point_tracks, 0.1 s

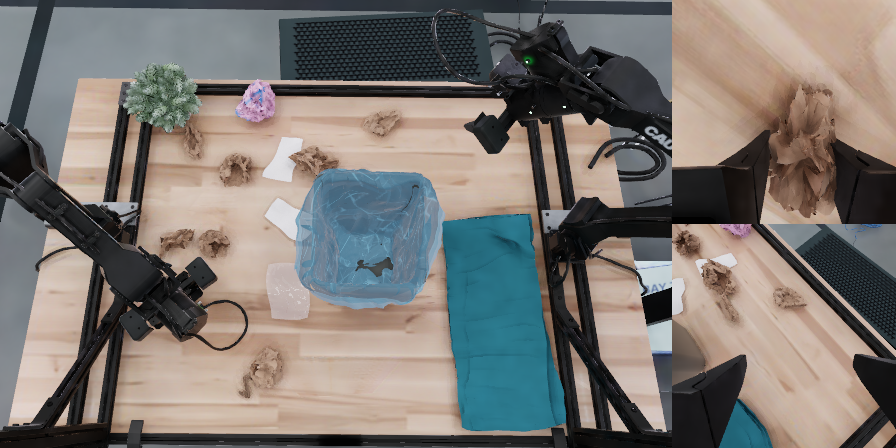R 256 -196 883, -45 -7 89, 63 -73 26, 79. L -306 158 1005, -1 32 95, -76 62 -21, 33. Camera 1019, 1 -32 -95
0: (540.1, 100.7, 0.777)
1: (468.0, 130.2, 0.871)
2: (500.0, 91.4, 0.896)
10: (160.6, 292.7, 0.891)
11: (169.0, 312.9, 0.999)
12: (191.0, 295.5, 1.010)

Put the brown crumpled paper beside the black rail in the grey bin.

0: (540.2, 100.6, 0.776)
1: (468.1, 130.2, 0.870)
2: (500.0, 91.4, 0.896)
10: (160.0, 292.3, 0.888)
11: (175.3, 307.1, 1.000)
12: (183.7, 300.4, 1.005)
